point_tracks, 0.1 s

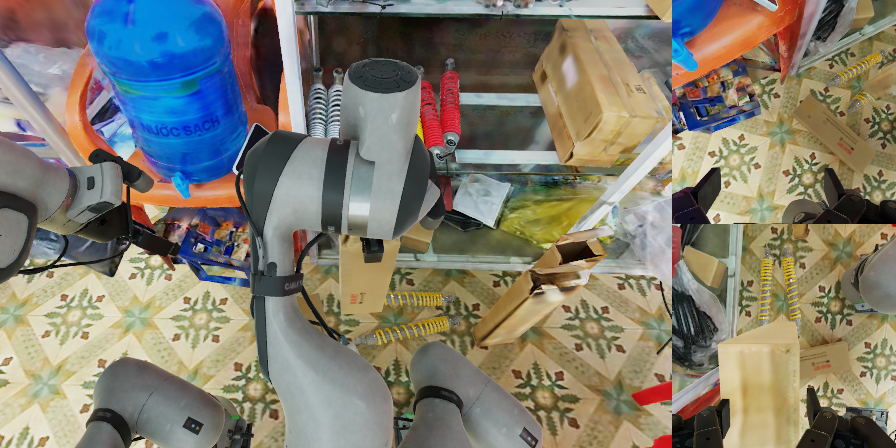R 56 27 671, 4 49 87, 5 87 -50, 64. L -326 33 710, 30 33 90, 83 37 -42, 89. Camera 1143, -1 -56 -83
0: (370.8, 202.2, 0.567)
1: (365.7, 218.7, 0.692)
2: (370.0, 260.7, 0.650)
10: (108.5, 220.2, 0.603)
11: (181.4, 253.5, 0.687)
12: (144.2, 230.7, 0.733)

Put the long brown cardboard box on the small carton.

0: (353.4, 213.6, 0.590)
1: (350.0, 237.6, 0.705)
2: (352.6, 260.3, 0.681)
10: (108.5, 220.2, 0.603)
11: (181.2, 253.5, 0.687)
12: (144.3, 230.7, 0.733)
